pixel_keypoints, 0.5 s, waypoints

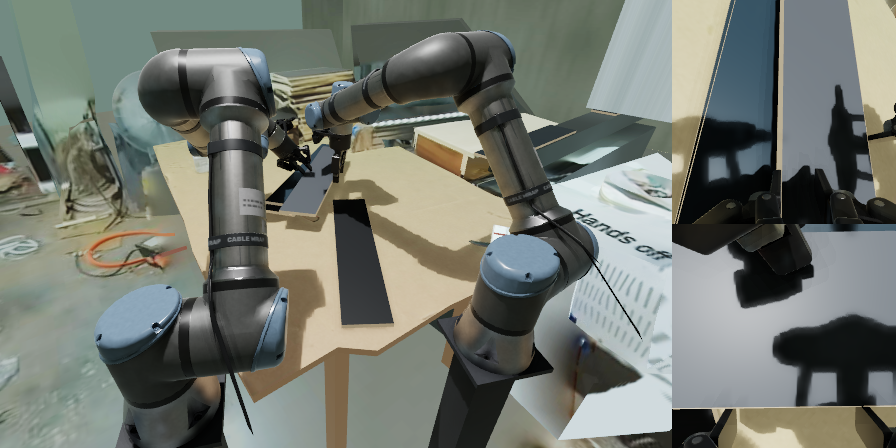R 7 -168 1269, -5 84 53, 20 -51 83, 88. L -109 -199 1269, 51 45 73, 86 -33 -40, 29. Camera 584, 0 -85 -53

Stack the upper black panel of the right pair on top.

R499378523494432527500417518 L449382527474409525466415522
